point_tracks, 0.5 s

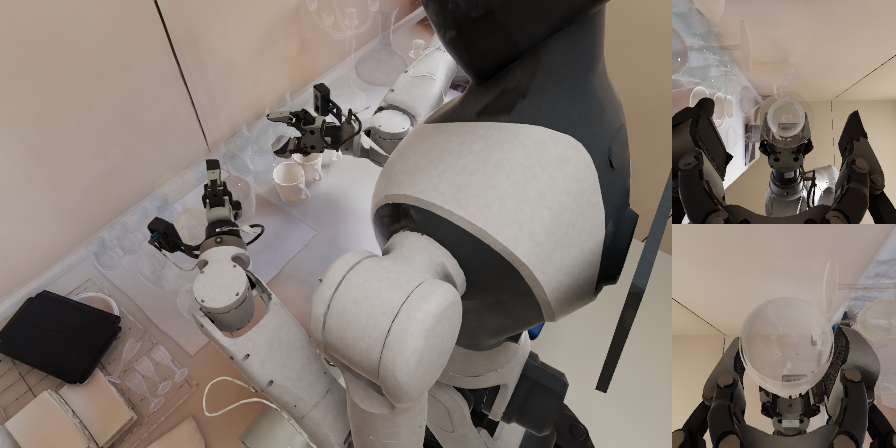R -134 -196 811, -99 -10 6, -1 61 79, 69. L -220 -78 724, -23 -77 59, 0 -61 -79, 94. Camera 815, 0 -61 -79
0: (329.1, 136.1, 0.804)
1: (269.9, 113.4, 0.776)
2: (275.0, 147.5, 0.847)
10: (222.6, 232.7, 0.653)
11: (211.2, 160.0, 0.679)
12: (225.9, 202.4, 0.770)

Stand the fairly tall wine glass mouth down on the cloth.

0: (329.0, 136.4, 0.804)
1: (270.5, 118.8, 0.786)
2: (274.4, 143.9, 0.838)
10: (232.5, 218.0, 0.667)
11: (220.7, 147.5, 0.693)
12: (233.9, 190.9, 0.784)
